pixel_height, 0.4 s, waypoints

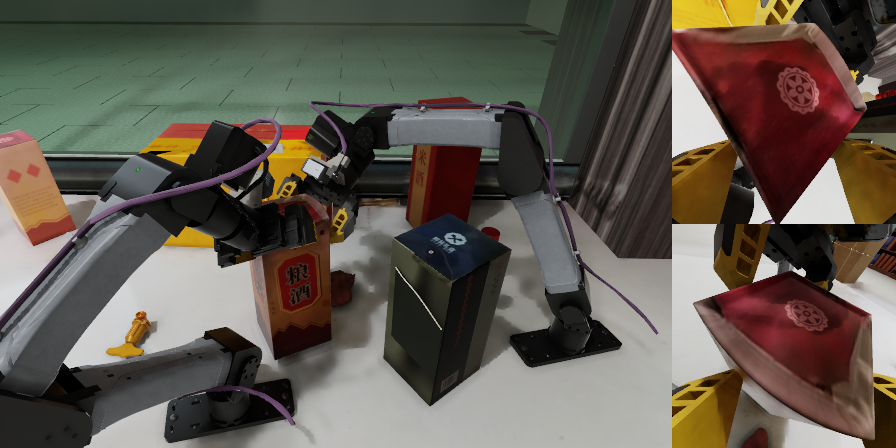R -54 387 608, -56 41 -72, -83 -24 50, 89. L -90 374 525, 37 72 59, 92 -39 -10, 89. Camera 619, 0 54 84, 100 0 0

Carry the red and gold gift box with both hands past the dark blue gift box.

R307237219507498498499 L281250231505496500499
